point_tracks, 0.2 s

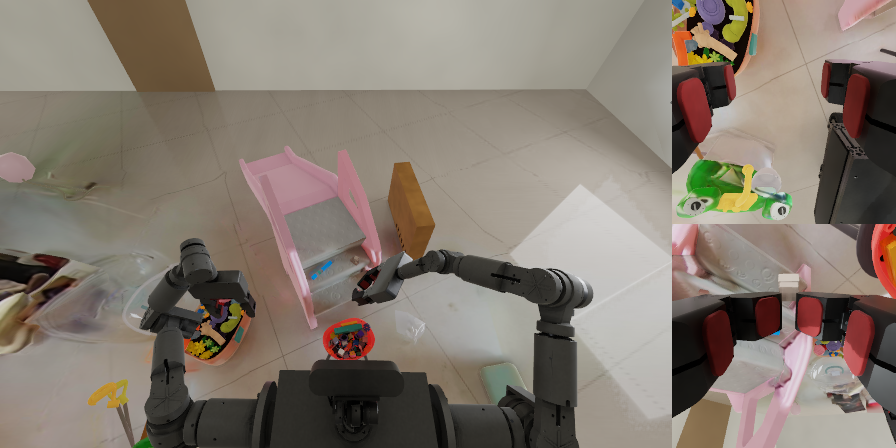R 96 270 1215, -42 37 83, -49 68 -55, 3. L -394 345 1147, 0 62 78, 100 1 -1, 106. Camera 1623, -1 -63 -77
0: (374.4, 283.3, 1.115)
1: (360.3, 286.9, 1.221)
2: (357.9, 291.3, 1.209)
10: (226.7, 299.0, 1.053)
11: (251.5, 312.3, 1.147)
12: (219.4, 311.8, 1.147)

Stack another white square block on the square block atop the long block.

0: (373.5, 272.9, 1.157)
1: (360.8, 275.8, 1.266)
2: (358.1, 279.2, 1.256)
10: (226.7, 299.0, 1.053)
11: (251.5, 312.2, 1.147)
12: (219.5, 311.7, 1.147)
